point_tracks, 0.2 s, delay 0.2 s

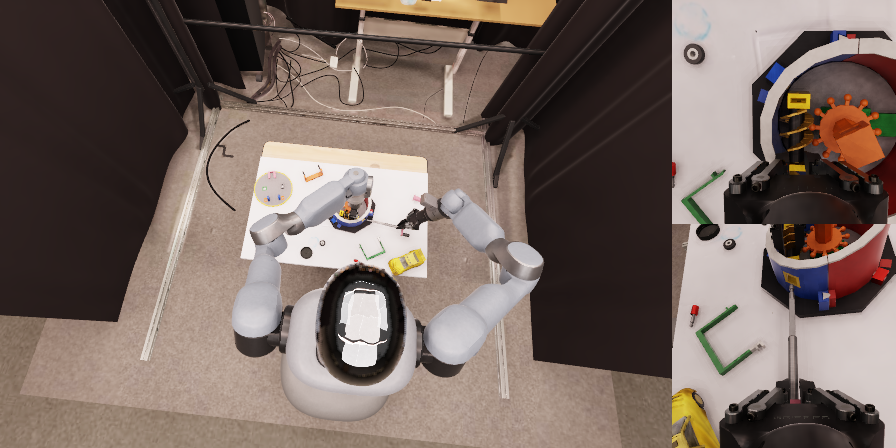R 266 12 1422, -55 30 78, 22 -85 48, 11. L 82 -30 1431, 5 40 92, 21 -90 38, 17. Camera 1400, 1 -31 -95
0: (419.1, 217.9, 1.329)
1: (397.7, 229.9, 1.415)
2: (398.7, 223.7, 1.430)
10: (355.2, 204.3, 1.321)
11: (355.9, 213.1, 1.438)
12: (354.2, 220.8, 1.424)

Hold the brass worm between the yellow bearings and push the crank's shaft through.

0: (416.8, 217.0, 1.329)
1: (395.7, 227.9, 1.417)
2: (396.4, 223.9, 1.427)
10: (355.2, 203.8, 1.320)
11: (355.9, 212.8, 1.437)
12: (354.3, 220.0, 1.424)
